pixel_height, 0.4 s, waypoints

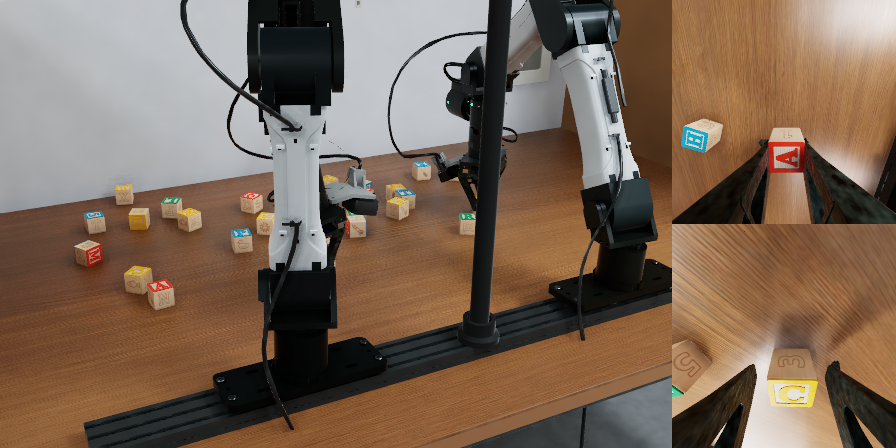R 269 523 1326, 1 100 -2, 39 1 92, 55. L -21 486 996, 19 98 9, 48 -1 -88, 29. Camera 548, 0 39 92, 100 0 0

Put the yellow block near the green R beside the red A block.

R481201025500500500499 L327259065502503497489
